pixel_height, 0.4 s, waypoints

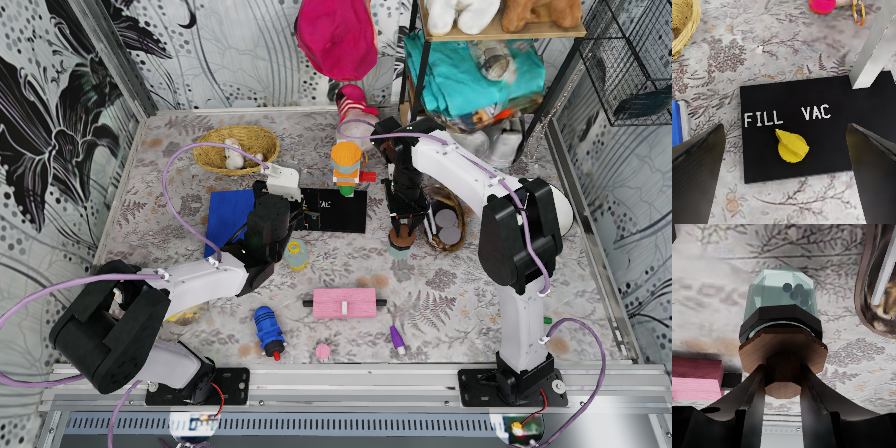R 121 767 429, 0 100 -2, 99 1 10, 22. L -108 724 488, 20 25 95, 98 -1 -20, 81. Camera 852, -3 86 50, 100 3 0

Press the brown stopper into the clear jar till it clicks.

R401230083501500500478 L298198128500500500501
